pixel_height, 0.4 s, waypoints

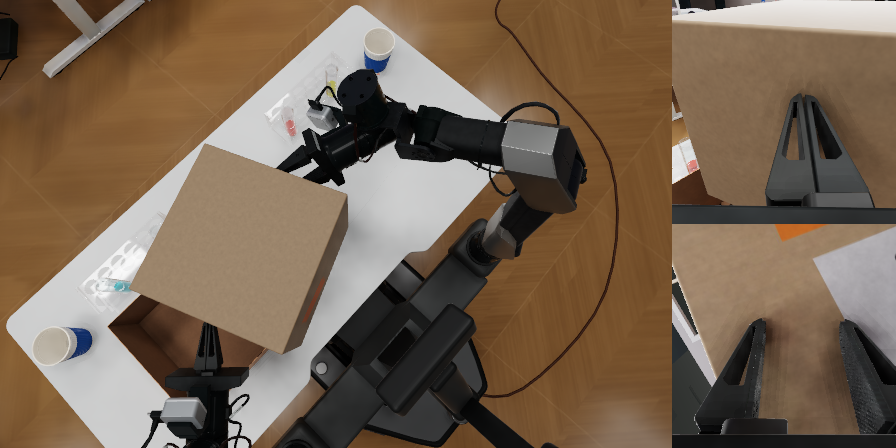R -78 580 202, -87 34 -37, 42 89 -18, 44. L -185 562 -33, -1 -10 99, 100 -1 1, 0. Camera 878, 0 98 21, 100 0 0

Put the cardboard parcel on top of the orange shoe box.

R255213307498484509499 L184352311497495501500
